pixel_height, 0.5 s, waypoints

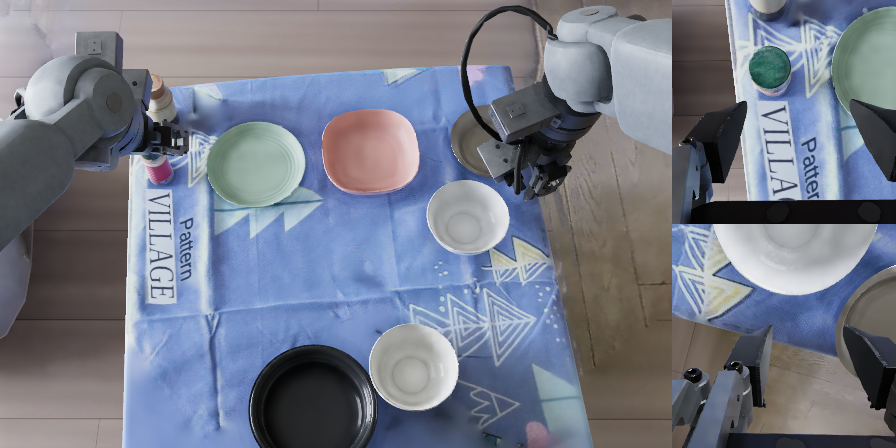R 246 947 518, -4 100 8, -38 -8 92, 47. L -237 909 544, 4 92 39, 100 -4 -1, 69. Camera 1035, 0 90 43, 100 0 0

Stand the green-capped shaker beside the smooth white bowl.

R520182088500500500499 L147135127503507503499
